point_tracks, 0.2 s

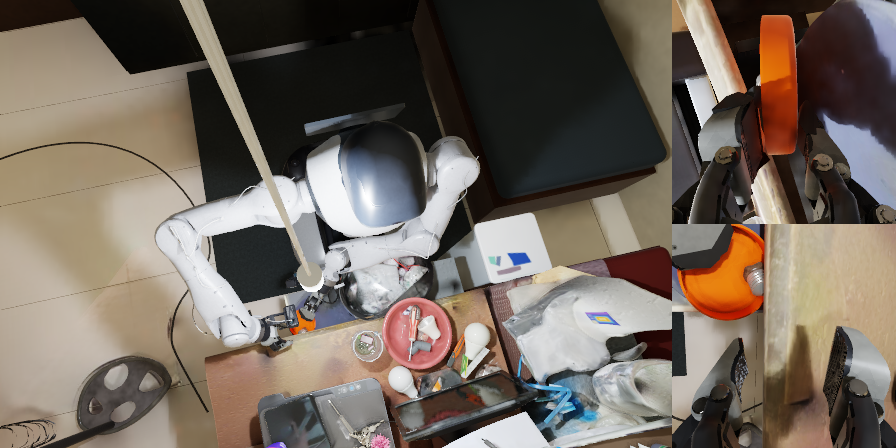R -168 379 1422, 53 32 78, 28 81 -52, 56. L -106 334 1542, -46 87 20, 21 -12 97, 20. Camera 1550, 0 -26 -97
0: (262.1, 332.6, 1.328)
1: (283.6, 326.1, 1.442)
2: (288.5, 347.5, 1.403)
10: (321.7, 288.2, 1.518)
11: (308.3, 313.9, 1.561)
12: (305.3, 317.5, 1.523)

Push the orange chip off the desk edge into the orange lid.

0: (245.9, 332.1, 1.314)
1: (272.7, 325.2, 1.427)
2: (271.5, 357.5, 1.369)
10: (321.7, 288.2, 1.518)
11: (307.7, 314.6, 1.553)
12: (306.0, 316.7, 1.531)
